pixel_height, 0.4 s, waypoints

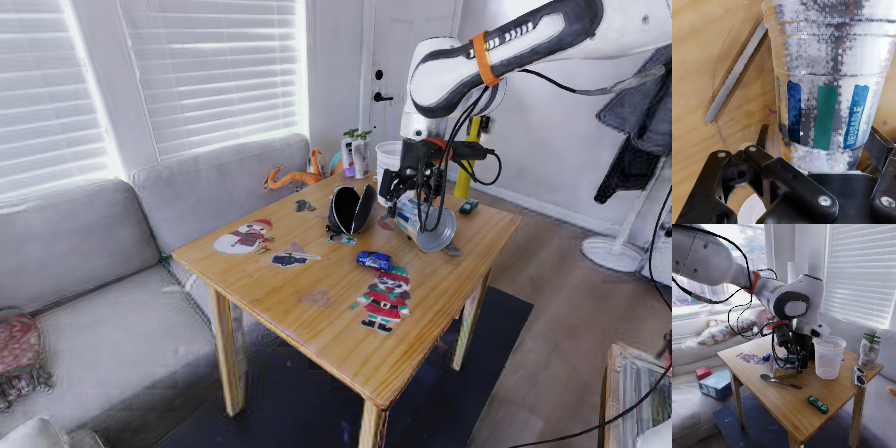R 164 382 676, -7 99 -15, -92 -12 -38, 88. Camera 410, 1 51 86, 100 -1 0

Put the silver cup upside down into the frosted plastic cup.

R409218026501499501500
